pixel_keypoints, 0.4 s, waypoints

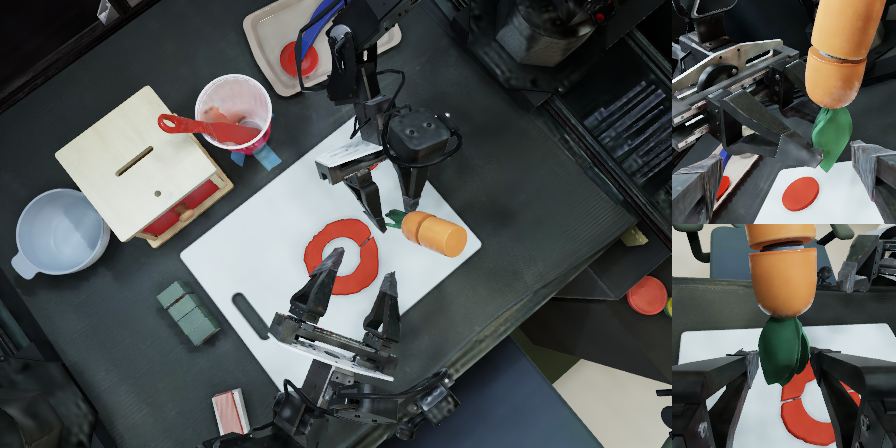R 74 -9 580, 27 87 42, -87 41 -28, 36. L 32 50 527, 40 -91 8, 82 39 42, 62. Camera 693, 0 -13 -99

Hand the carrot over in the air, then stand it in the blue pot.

R516355494550492468537501484 L499721496566589491509554488
